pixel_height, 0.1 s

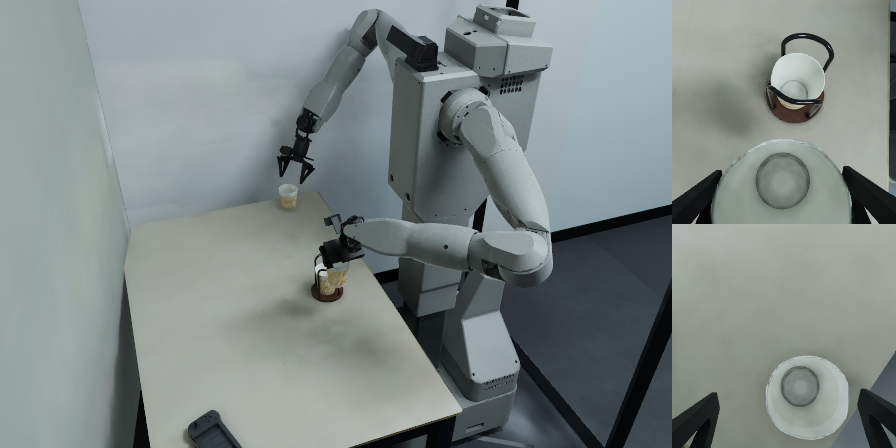R -167 1176 2028, -30 82 -49, -85 0 53, 88. L 1 1095 1421, -25 82 51, 90 -1 44, 71. Camera 1315, 0 56 83, 100 0 0

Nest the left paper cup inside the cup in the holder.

R291178131500503500502 L337258222500503500497
